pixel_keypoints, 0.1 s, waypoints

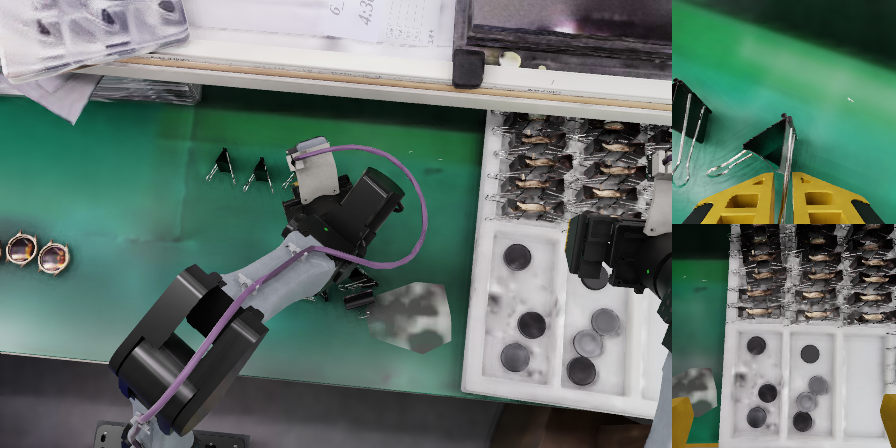R 307 13 758, 6 -25 97, 100 8 -4, 93. L -37 -58 1066, -25 -50 83, 94 -31 10, 5. Camera 1046, 0 -27 -96

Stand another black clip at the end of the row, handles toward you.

R843574500762515499833524501 L497503495491433497460448495
